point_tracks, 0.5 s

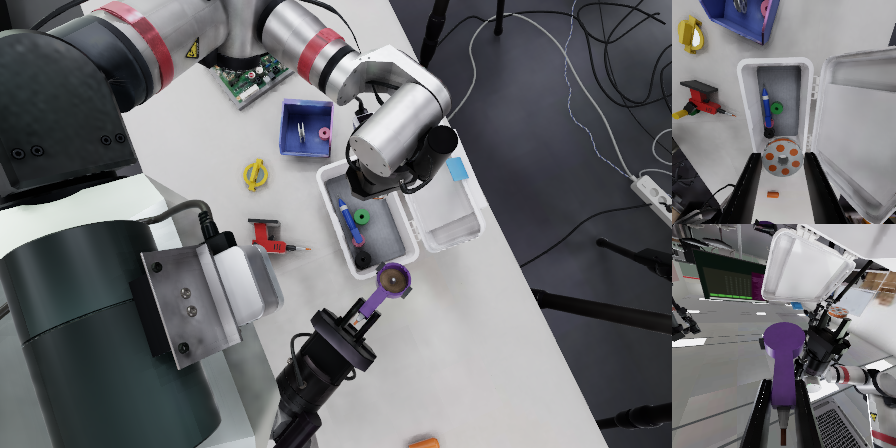R 49 142 643, 62 -78 -9, -74 -62 26, 20. L 78 -68 708, -2 21 98, 95 -31 8, 44. Camera 918, 0 -15 -99
0: (320.4, 365.5, 0.654)
1: (375.3, 319.3, 0.638)
2: (356.8, 302.6, 0.649)
10: (388.9, 161.5, 0.591)
11: (395.7, 180.7, 0.711)
12: (362.4, 191.6, 0.706)

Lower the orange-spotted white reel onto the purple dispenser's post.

0: (320.4, 365.5, 0.654)
1: (370.6, 315.1, 0.641)
2: (361.3, 306.7, 0.646)
10: (420.7, 247.3, 0.512)
11: (405.1, 263.8, 0.628)
12: (393.8, 268.2, 0.624)
